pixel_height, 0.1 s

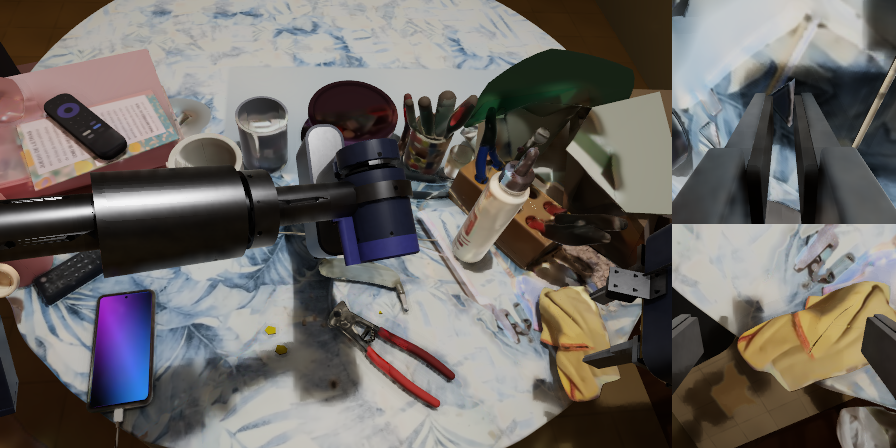R 335 468 166, -13 99 6, 38 0 93, 72. L -1 593 387, -18 90 39, 16 42 -89, 9. Camera 618, 7 85 52, 100 -8 0

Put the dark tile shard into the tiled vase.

R601327150500500500499 L305209025486501494506
